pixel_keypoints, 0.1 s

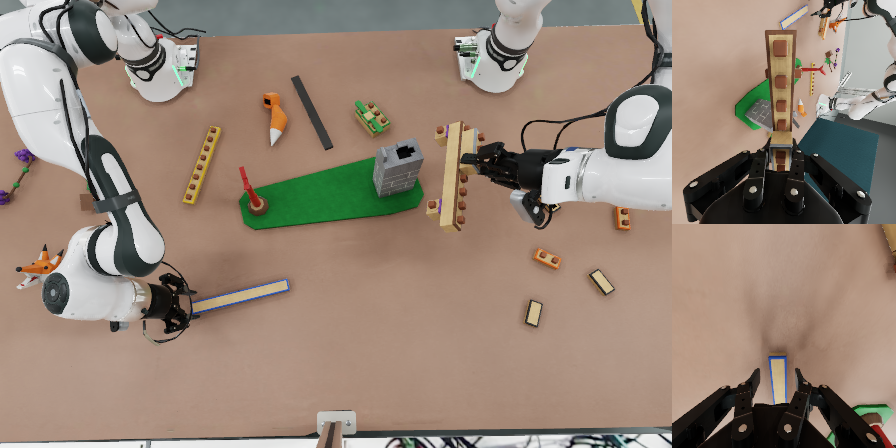R -358 203 1000, 34 24 91, -24 -91 33, 58. L 277 -124 819, -64 -20 74, -61 -46 -65, 32. Camera 1046, -2 -34 -94

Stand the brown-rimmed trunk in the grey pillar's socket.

R323616500360642501356601499 L693404510631394510635400487
